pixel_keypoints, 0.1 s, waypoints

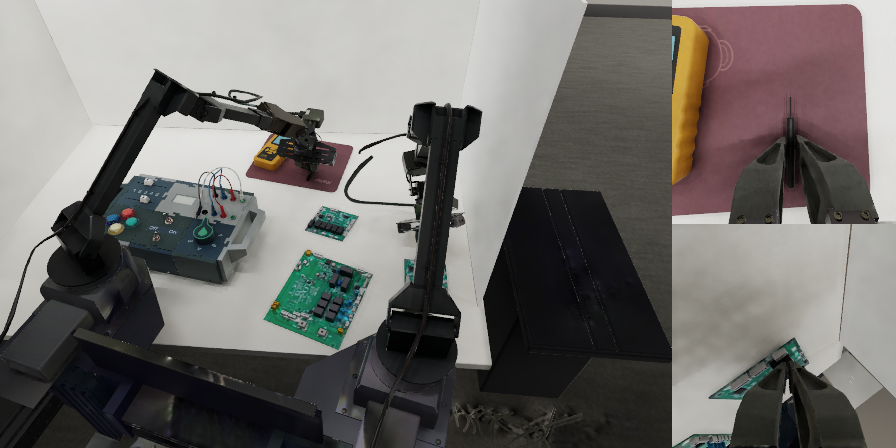R 222 80 1024, 20 98 8, 75 -10 -65, 0. L -64 -151 1255, 13 34 93, 95 21 -21, 7. Camera 819, 0 -69 -72

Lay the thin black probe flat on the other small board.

R589477502595556503603555503 L467381461479416466473414464
